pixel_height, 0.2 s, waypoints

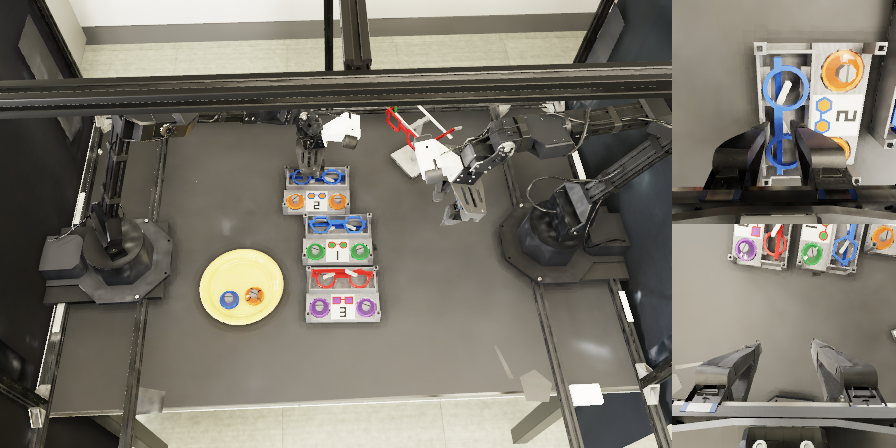R 200 947 608, -34 94 -6, -15 1 99, 51. L -41 1127 830, 18 98 0, -1 0 -100, 19. Camera 1175, 0 86 52, 100 0 0

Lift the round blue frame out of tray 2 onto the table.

R441209228500500500501 L316175033499500502499
